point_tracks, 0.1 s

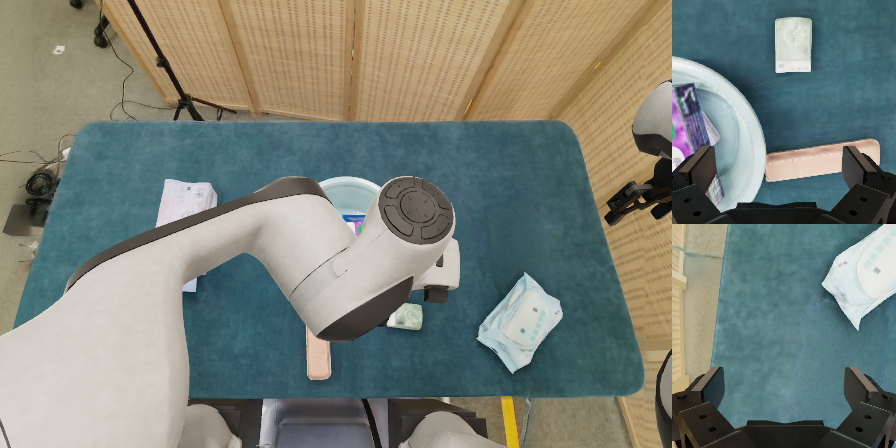R 543 -14 660, 3 55 83, -99 13 -5, 82. L 70 104 625, 0 36 93, -10 93 -36, 85. Camera 839, 0 -37 -93
0: (685.5, 172.2, 0.560)
1: (660.7, 213.0, 0.663)
2: (607.5, 220.1, 0.657)
10: (385.7, 267.2, 0.513)
11: (374.5, 315.5, 0.606)
12: (378.3, 255.4, 0.644)

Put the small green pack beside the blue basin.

10: (386.9, 265.5, 0.513)
11: (375.9, 314.5, 0.606)
12: (379.4, 254.4, 0.644)
